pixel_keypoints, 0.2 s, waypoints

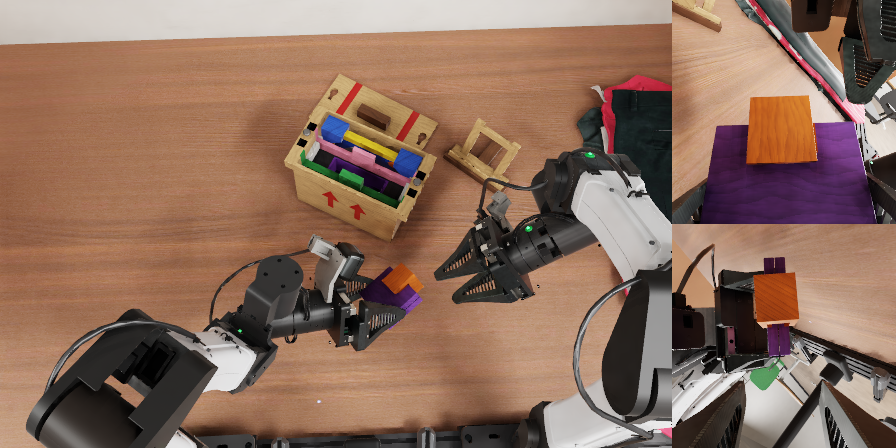R 157 80 762, -80 45 40, 60 65 46, 45. L 68 108 812, 93 -9 36, 37 37 -85, 84. Camera 896, 0 -36 -93

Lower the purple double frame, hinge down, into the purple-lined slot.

R692536496597572493618610495 L466626489557626506539592463
